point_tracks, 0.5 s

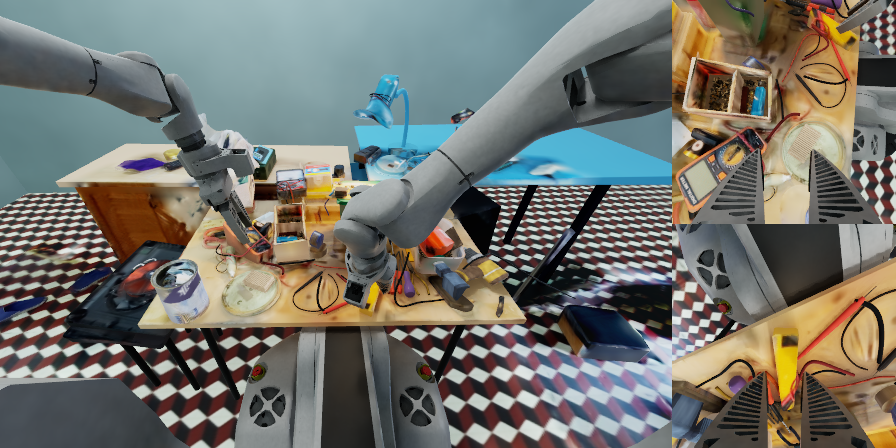R 97 159 696, 17 49 85, -91 -25 33, 46. L -237 17 714, 25 76 60, 17 57 -80, 62. Base. Camera 596, 1 -81 -58
0: (370.9, 269.6, 0.593)
1: (386.4, 290.1, 0.685)
2: (361.8, 281.7, 0.706)
10: (223.1, 192.6, 0.642)
11: (244.3, 240.1, 0.681)
12: (247.2, 221.6, 0.747)
base: (0.000, 0.000, 0.000)

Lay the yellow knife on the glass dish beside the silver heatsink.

0: (370.9, 273.0, 0.611)
1: (386.0, 292.5, 0.703)
2: (362.0, 284.3, 0.725)
10: (223.1, 192.6, 0.642)
11: (244.2, 240.4, 0.680)
12: (247.2, 221.5, 0.747)
